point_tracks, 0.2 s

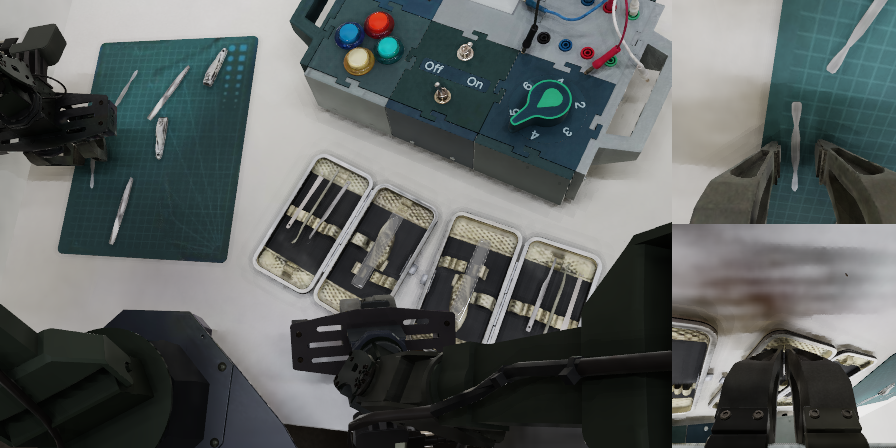R 28 89 707, -7 -16 98, -100 6 -6, 0. L -306 -84 828, 18 28 94, 98 -13 -15, 22. Camera 712, -18 -29 -94
0: (378.0, 347.4, 0.589)
1: (372.1, 307.6, 0.708)
2: (353.4, 309.0, 0.706)
10: (30.2, 114.1, 0.714)
11: (104.8, 153.9, 0.825)
12: (73.6, 158.7, 0.831)

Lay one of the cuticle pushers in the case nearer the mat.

0: (383.1, 349.0, 0.594)
1: (378.4, 309.5, 0.713)
2: (359.8, 310.9, 0.712)
10: (29.5, 114.7, 0.712)
11: (96.3, 156.0, 0.824)
12: (81.3, 158.3, 0.827)
